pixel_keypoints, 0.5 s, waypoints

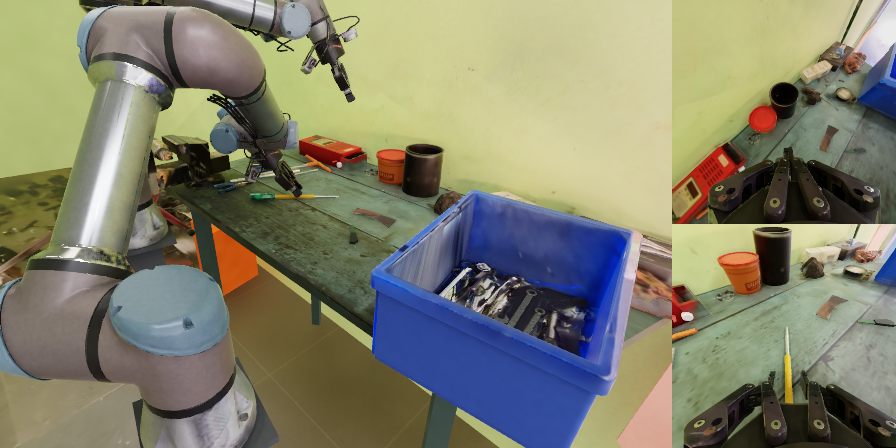R -120 -105 1178, 57 70 43, 6 48 -87, 42. L 41 -377 1121, 42 81 41, -8 48 -87, 0. Camera 503, 1 -88 -48

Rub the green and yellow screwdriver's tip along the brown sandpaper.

R436411504461449501461459508 L497252500514313504514311497
